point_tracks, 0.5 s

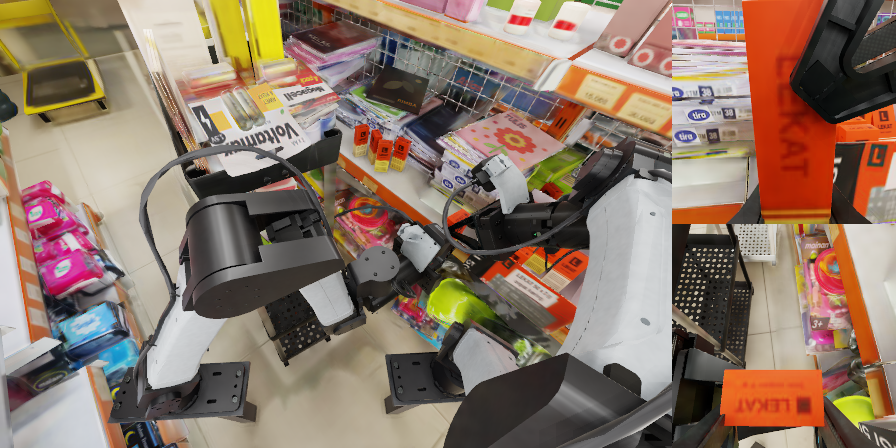R 212 3 456, -43 1 90, 83 -39 40, 39. L 208 35 513, 84 -46 28, 54 64 -55, 20. Camera 546, 3 -62 -78
0: (543.4, 225.2, 0.348)
1: (451.7, 232.9, 0.445)
2: (474.3, 219.1, 0.468)
10: (397.3, 275.8, 0.479)
11: (455.4, 250.1, 0.502)
12: (439.0, 235.4, 0.524)

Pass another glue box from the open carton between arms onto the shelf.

0: (542.8, 223.7, 0.349)
1: (452.1, 230.9, 0.446)
2: (472.6, 218.5, 0.467)
10: (397.3, 275.8, 0.479)
11: (454.4, 249.4, 0.503)
12: (440.0, 236.3, 0.522)
